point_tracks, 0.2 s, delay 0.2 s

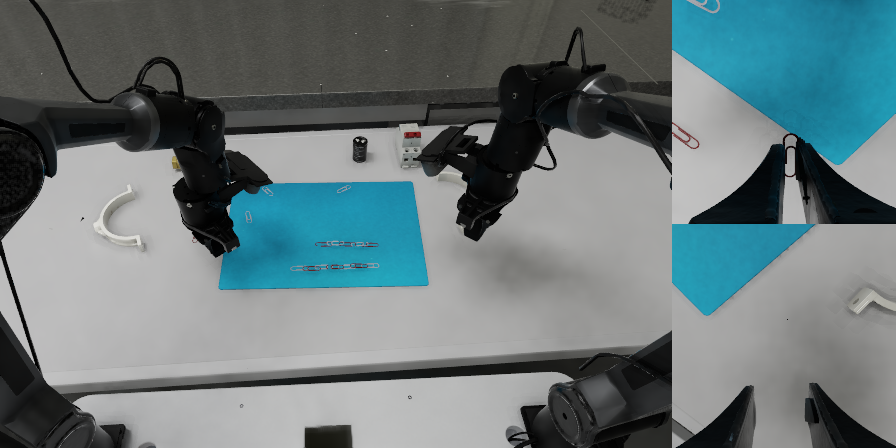R 202 1 648, 1 67 74, 63 -58 52, 26. L -181 31 690, 2 64 77, 65 57 -49, 8. Camera 596, 0 -64 -76
0: (499.8, 159.8, 0.558)
1: (470.1, 234.6, 0.636)
2: (485.2, 215.7, 0.660)
10: (196.8, 189.1, 0.598)
11: (221.5, 250.3, 0.683)
12: (211.8, 239.3, 0.697)

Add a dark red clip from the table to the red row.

0: (499.7, 159.9, 0.559)
1: (470.0, 234.9, 0.636)
2: (485.3, 215.7, 0.660)
10: (241.9, 175.7, 0.601)
11: (257.1, 237.6, 0.687)
12: (251.6, 228.9, 0.698)
